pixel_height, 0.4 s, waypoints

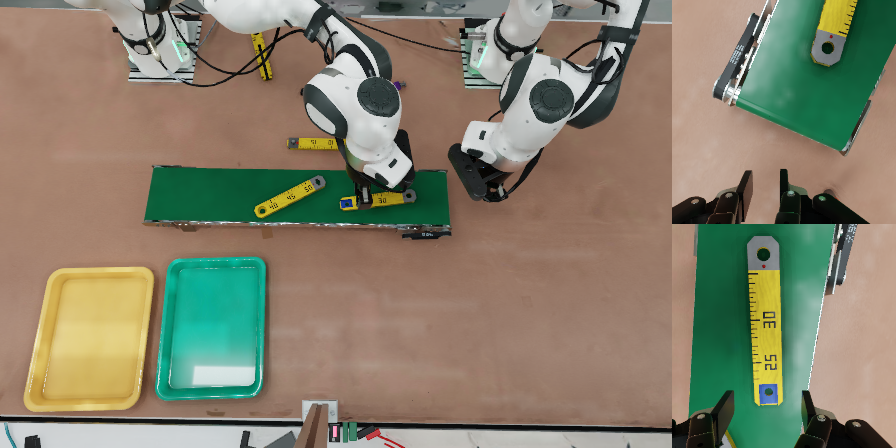R 64 881 373, -1 100 -4, 10 -4 -99, 60. L 340 878 383, -1 100 0, -40 -1 92, 27. Camera 1036, 1 95 32, 100 -1 0

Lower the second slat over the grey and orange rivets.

R362194134505496498500 L477188162499500499499
